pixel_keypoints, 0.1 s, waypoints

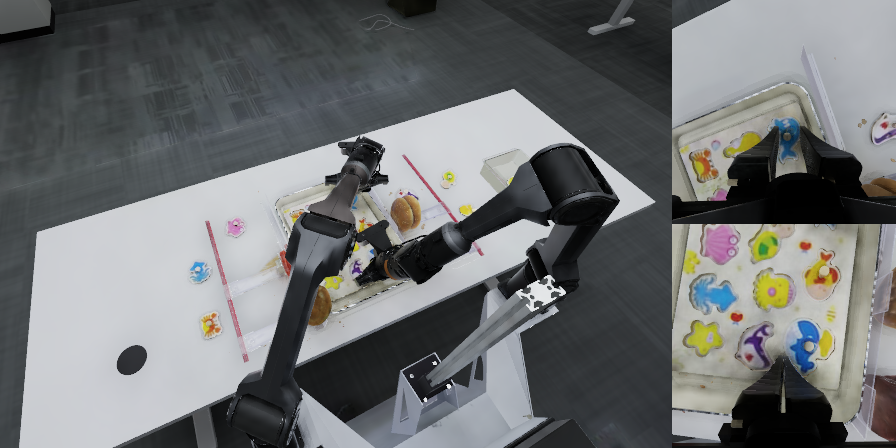R 98 108 807, -18 28 94, 84 -45 30, 0. L 45 -94 927, -10 26 96, 99 -2 11, 28. Camera 748, 0 -57 -82

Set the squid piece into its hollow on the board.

R557552503537571502544565502 L525417484527445487506445485
